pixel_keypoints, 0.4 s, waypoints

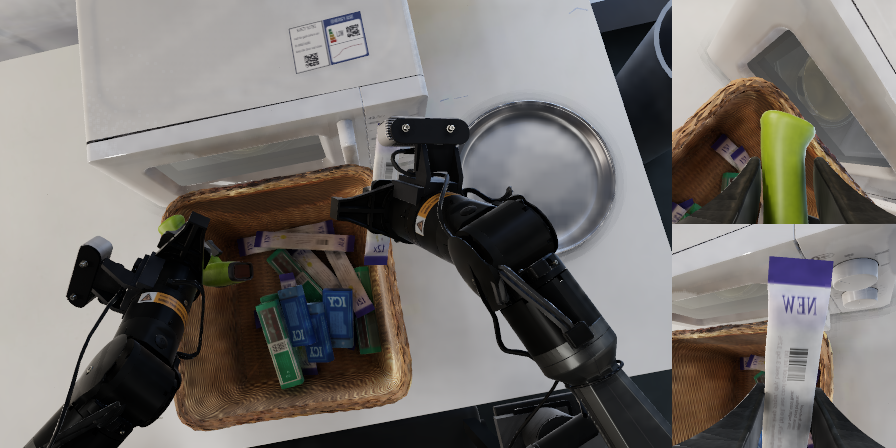R 53 -29 626, -33 -20 92, 94 2 34, 28. L -177 23 663, -1 -50 87, 47 -77 -44, 31. Camera 889, -10 -21 -97

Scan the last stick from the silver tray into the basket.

R484625452432571463469551455 L324624500354519510348539490
